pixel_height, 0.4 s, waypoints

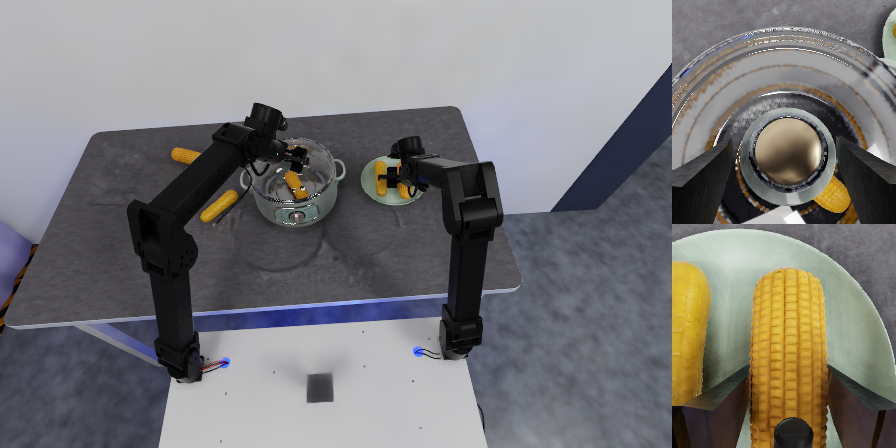R 188 832 710, 2 83 56, 100 0 -4, 46. L -143 676 663, 26 78 57, 91 0 -40, 66. Camera 860, -2 83 55, 100 3 0

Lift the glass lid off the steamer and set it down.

R404181028500500500455 L289158184500500500459
